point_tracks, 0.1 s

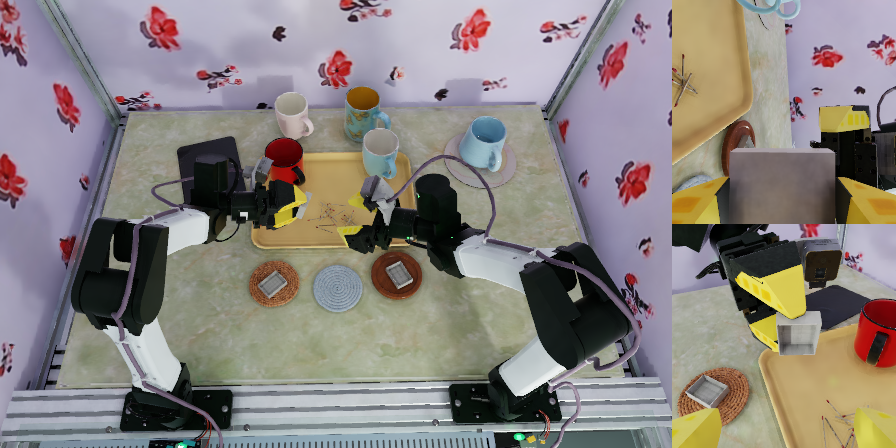R 25 -14 922, -91 -13 38, 32 -80 50, 65. L -76 -37 961, 96 -3 28, 24 -43 -87, 50. Camera 955, 0 -51 -86
0: (409.7, 224.5, 0.876)
1: (342.0, 234.5, 0.901)
2: (355.6, 199.3, 0.943)
10: (237.2, 206.5, 0.927)
11: (301.2, 197.0, 0.930)
12: (295.2, 213.5, 0.991)

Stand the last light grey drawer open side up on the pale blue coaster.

0: (408.4, 221.3, 0.867)
1: (339.2, 229.4, 0.886)
2: (352.9, 192.9, 0.926)
10: (244.0, 211.1, 0.913)
11: (307.5, 196.3, 0.907)
12: (305.1, 213.1, 0.965)
